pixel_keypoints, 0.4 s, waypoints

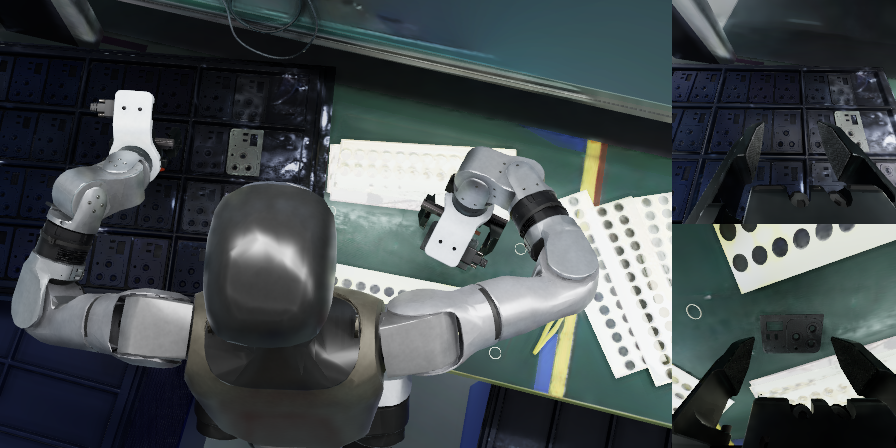R 169 22 1167, -10 48 87, -88 -45 14, 82. L -254 -135 1140, 5 -48 88, 100 7 -2, 57. Camera 1151, 0 -29 -96

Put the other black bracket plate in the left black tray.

R634466513645553512583505512 L298410500
